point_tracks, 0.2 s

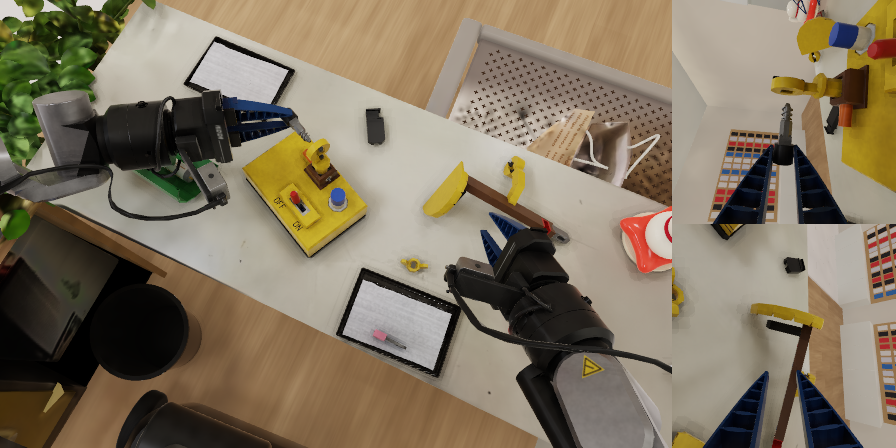R 221 5 712, -19 -60 78, 23 -80 -56, 27. L -75 -148 708, 98 -13 12, -5 44 90, 20. Camera 758, 0 -29 -96
0: (534.1, 286.7, 0.619)
1: (485.6, 240.5, 0.725)
2: (499.0, 214.0, 0.699)
10: (195.7, 127.0, 0.693)
11: (283.4, 126.8, 0.725)
12: (282.2, 109.1, 0.690)

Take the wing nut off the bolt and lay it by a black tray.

0: (536.6, 280.1, 0.635)
1: (494.2, 226.2, 0.735)
2: (514.5, 204.1, 0.707)
10: (196.9, 127.4, 0.692)
11: (284.4, 122.6, 0.715)
12: (283.8, 113.7, 0.697)
